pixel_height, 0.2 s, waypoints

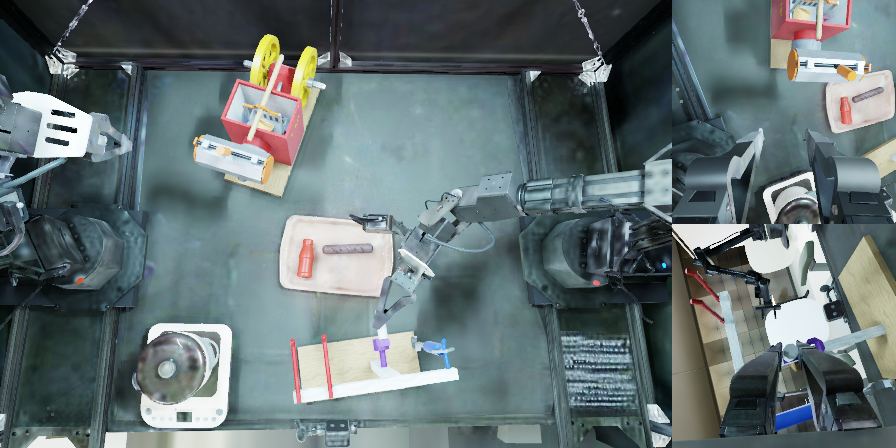R 93 672 0, -60 20 -77, 25 97 6, 13. L -269 514 221, 29 95 12, 93 -25 -26, 33. Camera 850, 4 97 22, 100 -4 0

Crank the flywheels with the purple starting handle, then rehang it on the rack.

R380325178500500500487 L111144336500500500501
